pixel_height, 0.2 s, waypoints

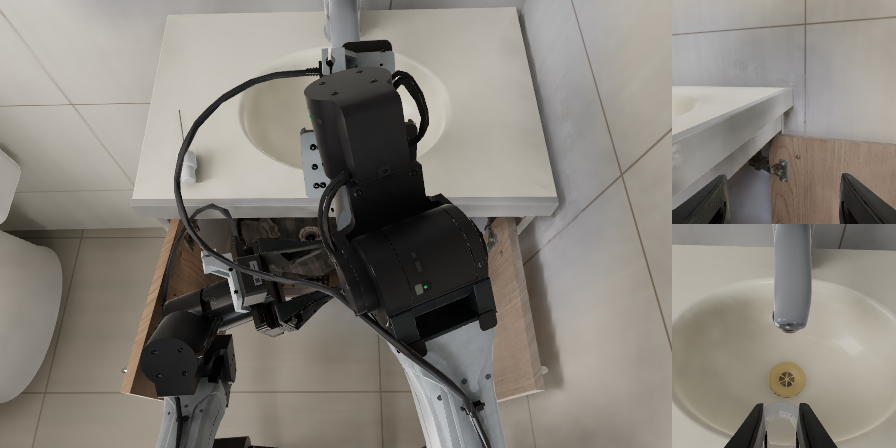R 14 411 296, -8 54 84, 100 0 9, 17. L -15 527 180, 93 -20 30, 31 0 -95, 56. Camera 981, 0 91 41, 100 0 0

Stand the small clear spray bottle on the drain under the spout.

R347114538492498500485 L324268454500500500501
